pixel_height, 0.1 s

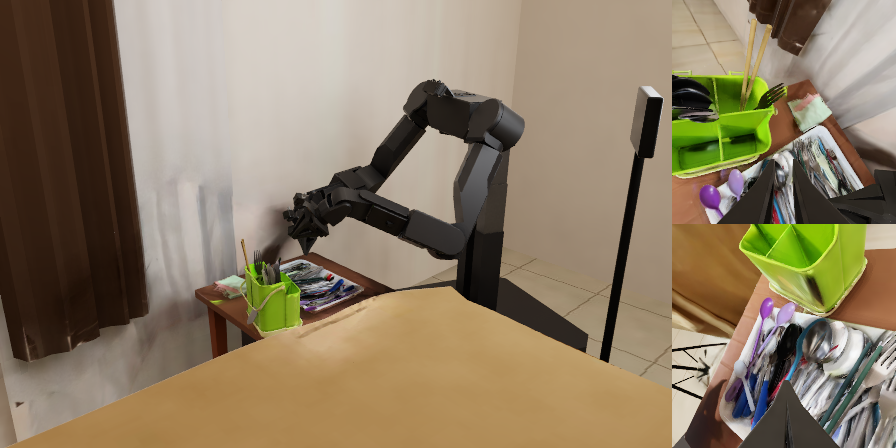R -94 736 1764, 0 64 -77, -82 44 36, 0. L -115 630 1640, -78 61 11, -14 -35 93, 13. Camera 868, 0 34 94, 100 0 0

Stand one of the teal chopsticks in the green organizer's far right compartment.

R305244163494489517500 L303232244515508500510
